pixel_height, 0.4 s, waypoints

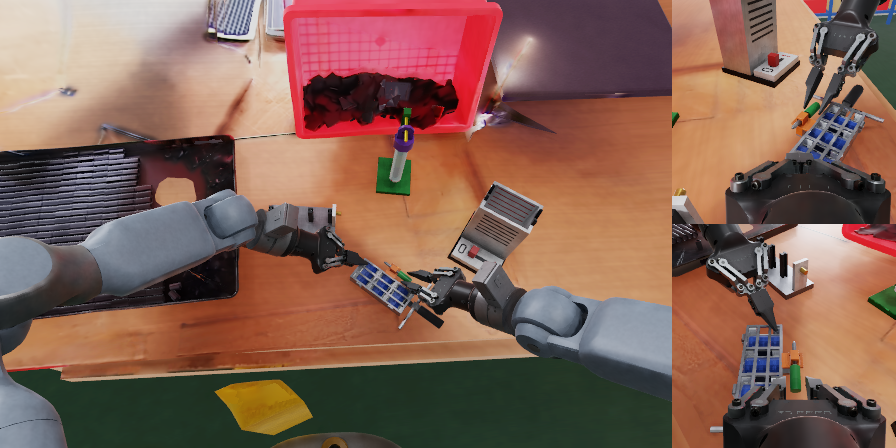R 152 871 294, -57 69 45, 62 1 78, 21. L 66 872 327, 82 57 -5, -6 1 -100, 0. Camera 901, 1 90 43, 100 -1 0

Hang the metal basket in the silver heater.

R420285047500500500501 L355263042499499500500
